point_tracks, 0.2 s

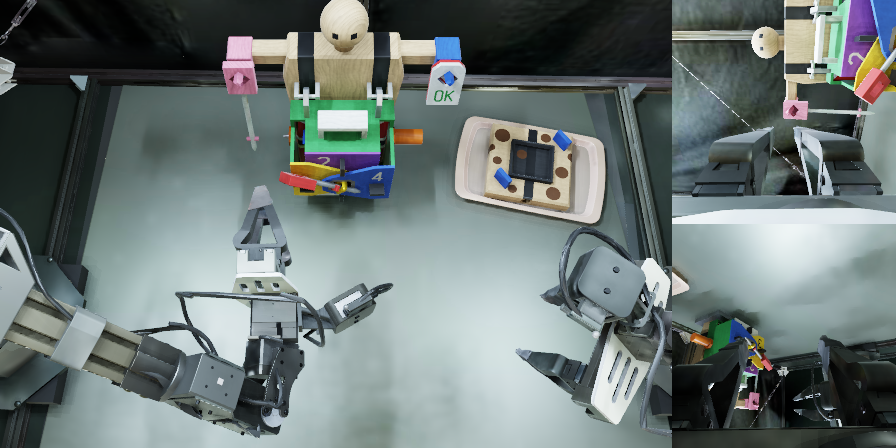R 210 107 615, -56 0 83, -51 79 -34, 60. L -79 -27 637, 1 -93 36, 0 36 93, 17. Camera 808, 0 -40 -92
0: (653.5, 345.8, 0.515)
1: (552.7, 294.4, 0.629)
2: (522.5, 359.8, 0.601)
10: (256.7, 308.9, 0.594)
11: (264.8, 206.1, 0.655)
12: (260.9, 192.2, 0.620)

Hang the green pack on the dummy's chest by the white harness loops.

done
